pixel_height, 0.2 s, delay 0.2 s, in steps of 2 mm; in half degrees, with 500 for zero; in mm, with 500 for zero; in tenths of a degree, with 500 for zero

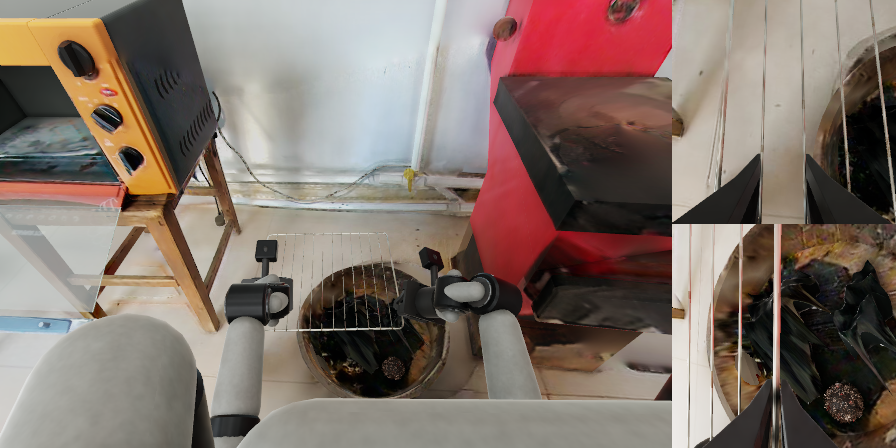R 127 630 388, -45 78 44, 87 50 1, 5. L -146 630 423, -2 79 62, 100 1 2, 26. Base. Camera 877, -1 70 71, 100 1 0

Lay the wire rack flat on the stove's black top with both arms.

R400297137500500500495 L273284137500500500474
